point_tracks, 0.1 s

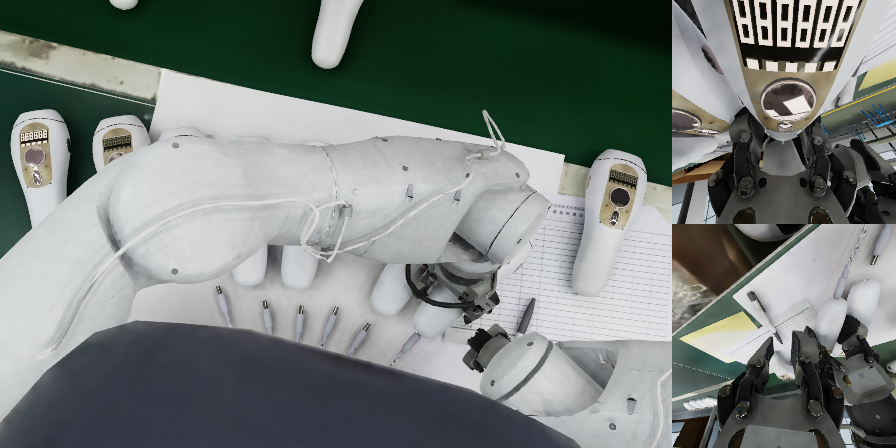R 186 157 867, 2 5 100, -73 -68 5, 24. L 144 94 927, 1 45 89, 75 58 -30, 54. Camera 974, 0 -16 -99
0: (518.1, 374.2, 0.747)
1: (509.0, 371.5, 0.866)
2: (481.3, 345.7, 0.868)
10: (465.3, 260.0, 0.819)
11: (475.3, 317.8, 0.915)
12: (427.6, 281.1, 0.938)

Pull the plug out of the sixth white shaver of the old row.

0: (485.0, 369.0, 0.750)
1: (483.3, 367.6, 0.868)
2: (455.3, 342.0, 0.872)
10: (468.0, 250.9, 0.820)
11: (475.5, 310.8, 0.914)
12: (436.5, 281.6, 0.935)
